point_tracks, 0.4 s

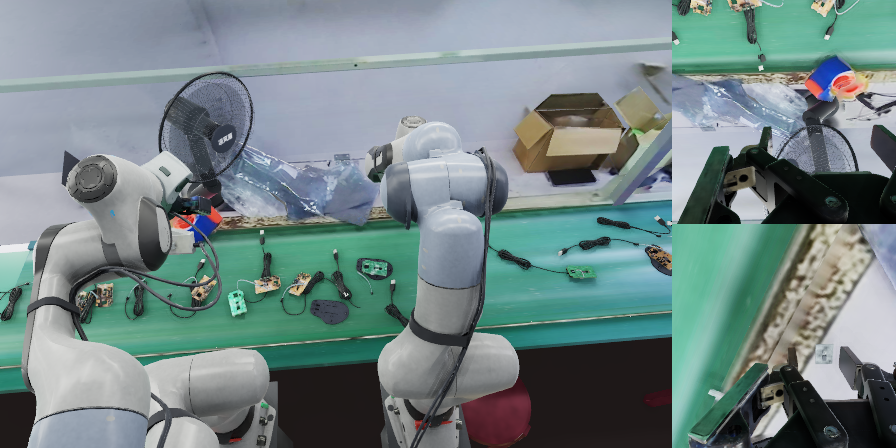R 220 -77 1365, 3 58 81, -54 -68 50, 43. L -336 -26 888, -1 11 99, -100 6 -2, 88. Camera 1113, -3 -56 -82
0: (404.9, 177.3, 1.268)
1: (406.9, 207.3, 1.349)
2: (395.3, 195.2, 1.381)
10: (160.8, 203.8, 0.769)
11: (158.8, 213.8, 0.887)
12: (208.1, 210.8, 0.889)

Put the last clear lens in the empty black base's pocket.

0: (404.1, 177.8, 1.280)
1: (405.8, 207.2, 1.363)
2: (394.6, 194.8, 1.394)
